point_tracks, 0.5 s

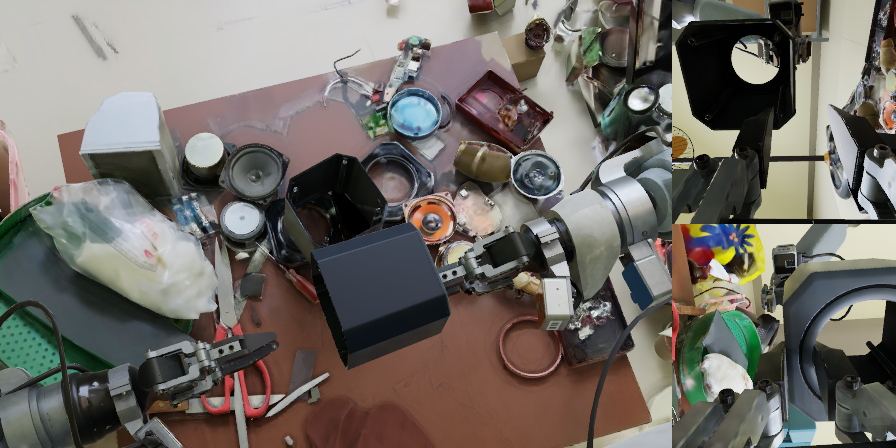R 74 68 832, -94 33 -11, -2 -36 -93, 18. L -68 116 824, 94 -32 13, -1 36 93, 36. Camera 1025, 0 -36 -93
0: (525.1, 253.4, 0.845)
1: (411.1, 299.3, 0.849)
2: (413.7, 288.4, 0.814)
10: (145.5, 386.2, 0.808)
11: (267.9, 350.1, 0.850)
12: (263.8, 337.1, 0.798)

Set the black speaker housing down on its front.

0: (523.0, 251.7, 0.848)
1: (410.2, 294.9, 0.842)
2: (411.8, 289.1, 0.823)
10: (147.7, 386.0, 0.808)
11: (269.9, 349.9, 0.849)
12: (266.2, 337.2, 0.798)
